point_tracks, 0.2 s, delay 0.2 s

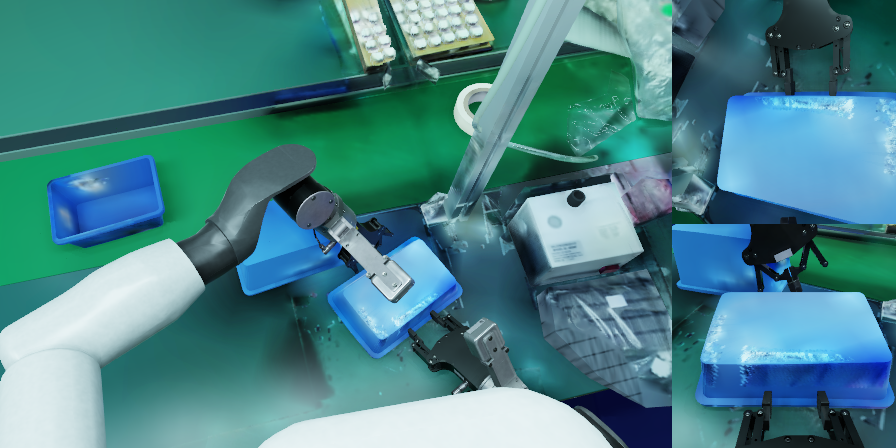R 153 175 817, -55 -47 69, 79 -54 27, 43. L 66 50 839, 45 37 82, -68 73 4, 0. Camera 833, 0 -44 -90
0: (481.1, 377.1, 0.735)
1: (412.8, 339.6, 0.809)
2: (440.8, 316.9, 0.826)
10: (344.2, 228.3, 0.741)
11: (370.4, 257.4, 0.839)
12: (378.3, 248.9, 0.838)

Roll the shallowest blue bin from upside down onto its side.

0: (481.2, 377.2, 0.736)
1: (412.7, 340.0, 0.809)
2: (441.1, 316.9, 0.827)
10: (346.5, 231.6, 0.739)
11: (372.1, 260.3, 0.838)
12: (380.1, 251.9, 0.837)
